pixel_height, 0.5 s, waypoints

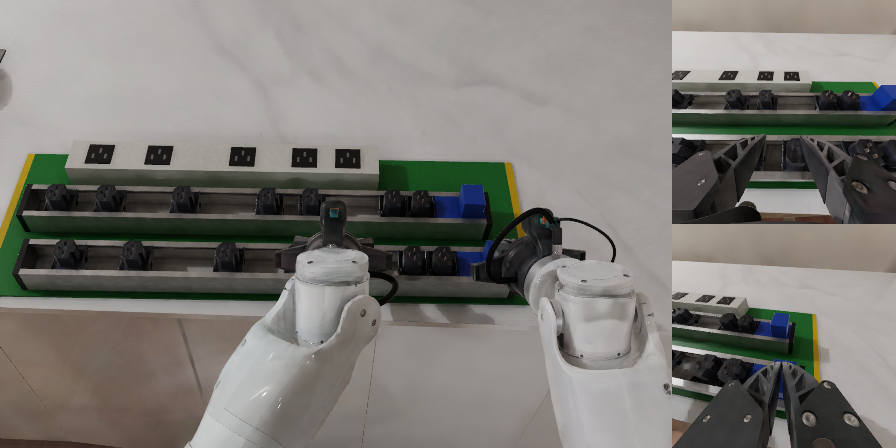R 243 782 569, -14 60 79, 99 1 17, 0. L 10 793 571, 1 64 77, 100 0 -1, 41. Camera 884, 1 79 61, 100 -2 0

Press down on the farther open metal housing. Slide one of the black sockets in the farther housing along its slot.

R483197108494500499500 L310210085496500501499
